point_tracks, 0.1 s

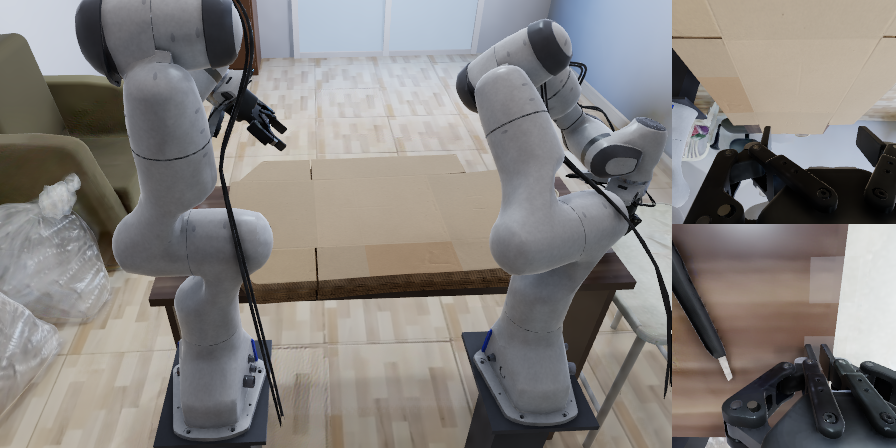R 712 50 1399, 0 80 60, 100 -3 4, 12. L -128 -208 1317, 70 55 45, -5 -59 80, 87. Camera 895, 0 -80 -60
0: (620.1, 205.3, 1.328)
1: (599.7, 243.0, 1.399)
2: (611.7, 242.6, 1.400)
10: (247.0, 109.1, 1.263)
11: (285.1, 130.4, 1.360)
12: (284.1, 150.7, 1.274)

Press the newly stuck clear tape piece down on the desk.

0: (619.7, 208.1, 1.335)
1: (599.8, 245.9, 1.404)
2: (611.6, 245.4, 1.406)
10: (247.0, 109.1, 1.263)
11: (285.2, 130.4, 1.360)
12: (284.1, 150.7, 1.274)
